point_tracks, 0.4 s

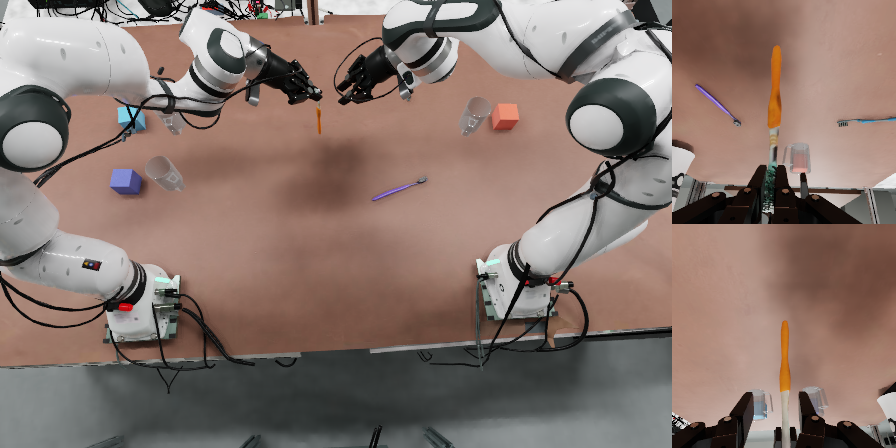R 19 -355 1033, -69 31 66, 7 93 -36, 42. L -53 -349 1016, 75 21 63, -2 -94 34, 11. Camera 1103, 0 -32 -95
0: (376.1, 69.0, 0.954)
1: (342.1, 85.2, 1.044)
2: (343.8, 103.5, 1.022)
10: (278.8, 74.1, 0.941)
11: (316.3, 89.8, 1.022)
12: (316.4, 99.3, 1.011)

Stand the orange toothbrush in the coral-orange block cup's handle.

0: (374.1, 66.8, 0.951)
1: (339.8, 82.5, 1.040)
2: (341.1, 100.8, 1.018)
10: (283.6, 69.7, 0.944)
11: (322.0, 86.1, 1.019)
12: (322.2, 92.0, 1.012)
